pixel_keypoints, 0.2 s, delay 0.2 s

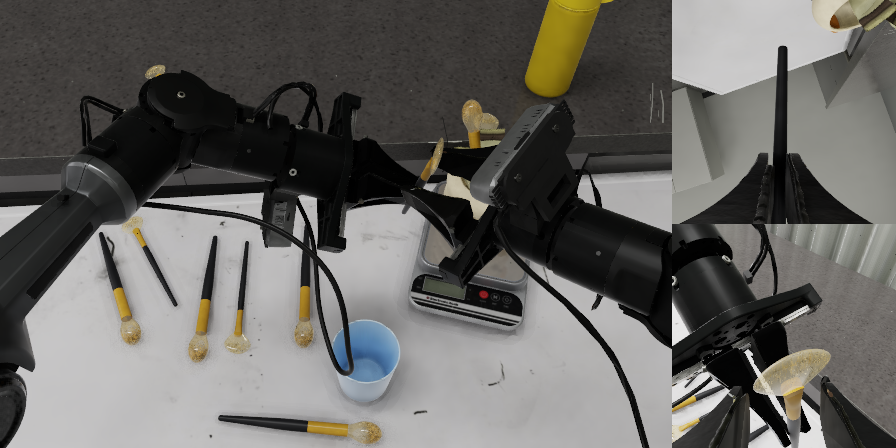R 81 -39 538, -71 -37 60, 62 -73 29, 37. L 66 -32 591, 90 21 38, 11 -95 28, 6. Camera 717, 0 -59 -81

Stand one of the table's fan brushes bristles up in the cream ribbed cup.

R722505495587435504601410484 L452402504570436502569466505
